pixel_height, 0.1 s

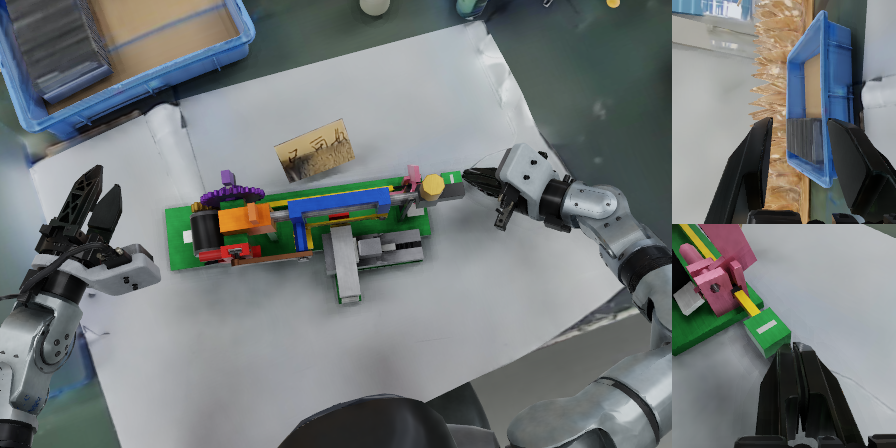R 180 798 207, -77 51 39, 47 3 88, 0. L -245 639 156, 24 26 94, 11 95 -29, 36. Camera 824, 0 98 18, 100 0 0

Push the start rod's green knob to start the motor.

R474177028500502497500 L105185185500500500501
